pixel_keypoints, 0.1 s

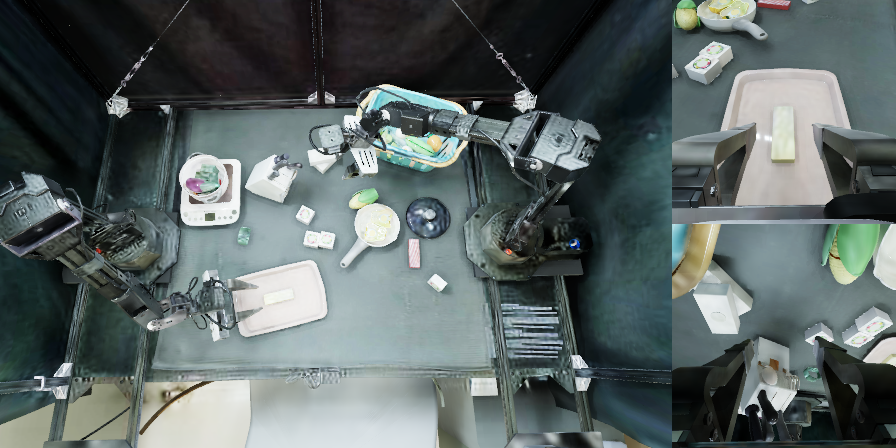R 15 -142 994, -46 39 80, 26 92 -30, 51. L -187 172 930, 86 -7 50, 25 92 -29, 44. Camera 1015, 0 -31 -95

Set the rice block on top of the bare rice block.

done
